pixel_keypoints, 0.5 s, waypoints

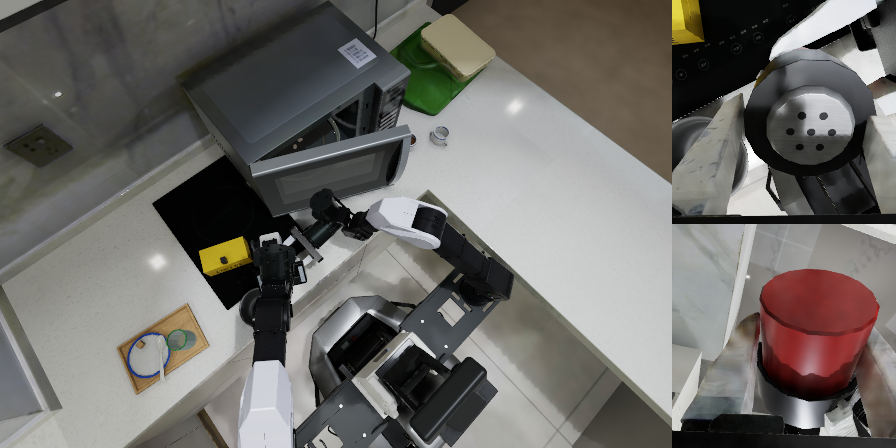R -127 100 829, -74 67 -6, 67 74 0, 56. L -127 102 790, -7 -23 97, 98 -22 2, 66. Camera 926, 0 -34 -94

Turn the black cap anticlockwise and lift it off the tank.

R485511500446549500456565501 L445592499458559499441567500
